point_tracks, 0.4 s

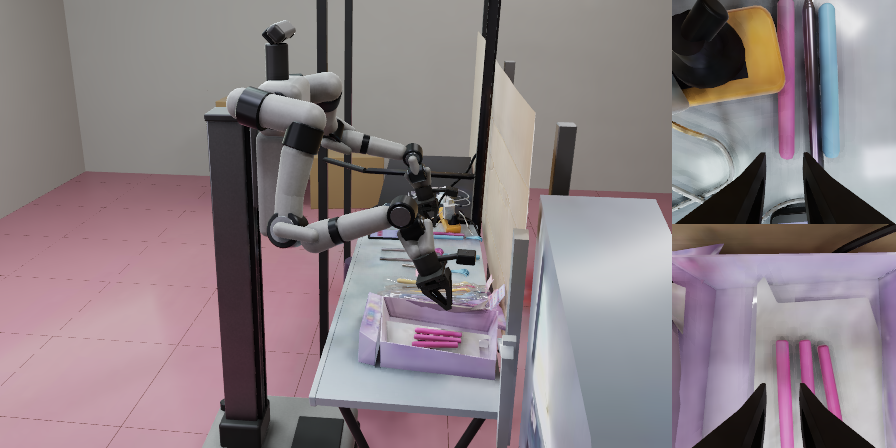R 258 184 1575, 45 87 21, -24 35 -91, 21. L 328 -5 2297, 30 91 27, -18 33 -92, 23. Base. Camera 828, 0 -94 -34
0: (425.4, 259.0, 1.549)
1: (448.1, 299.3, 1.593)
2: (446.5, 307.3, 1.556)
10: (423.5, 189.6, 2.265)
11: (432.6, 224.6, 2.278)
12: (433.3, 220.4, 2.317)
base: (0.000, 0.000, 0.000)

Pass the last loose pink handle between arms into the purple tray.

0: (425.4, 258.9, 1.549)
1: (448.1, 299.3, 1.593)
2: (446.6, 307.2, 1.556)
10: (424.1, 192.5, 2.267)
11: (433.3, 227.5, 2.280)
12: (433.9, 223.2, 2.319)
